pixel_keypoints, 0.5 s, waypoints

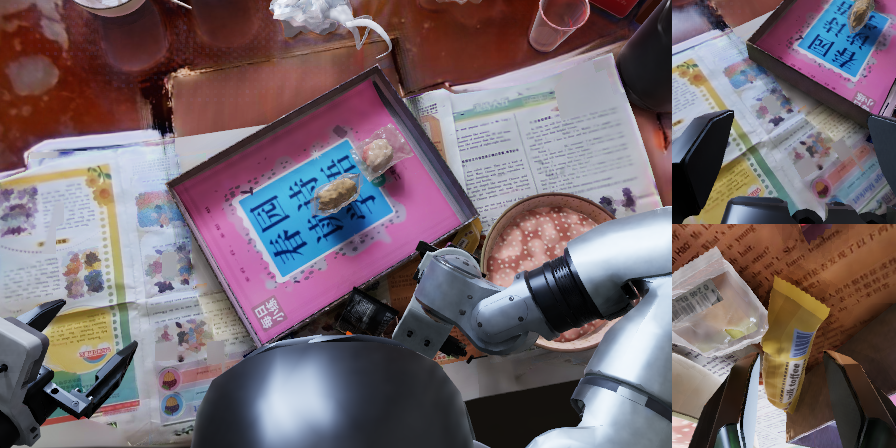R 134 53 690, 17 -3 99, -87 -48 14, 34. L -226 98 538, 41 -53 74, 88 45 -16, 77. Camera 713, 0 -21 -98

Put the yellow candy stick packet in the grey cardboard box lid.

R614582523634583519592548520 L149811500299695501219623499
